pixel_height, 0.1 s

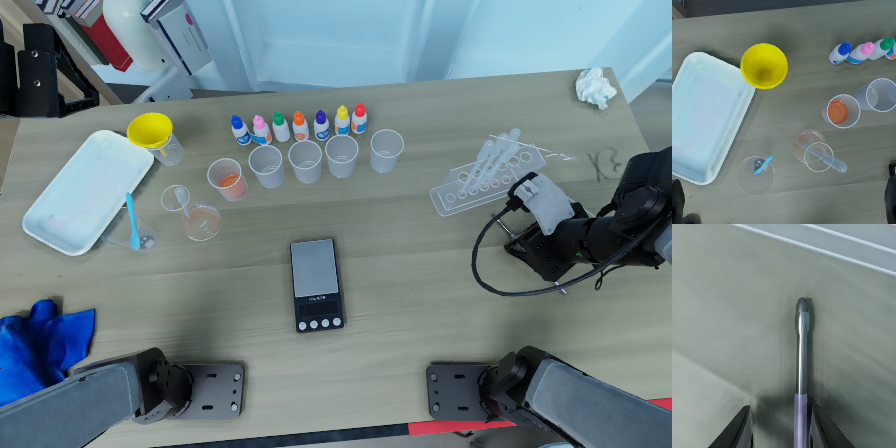R 283 534 159, -22 94 26, 80 2 60, 29. L -281 260 220, 3 90 43, 100 -2 -1, 98. Camera 553, -1 94 34, 100 1 0

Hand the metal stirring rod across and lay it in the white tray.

R520241014500502498499
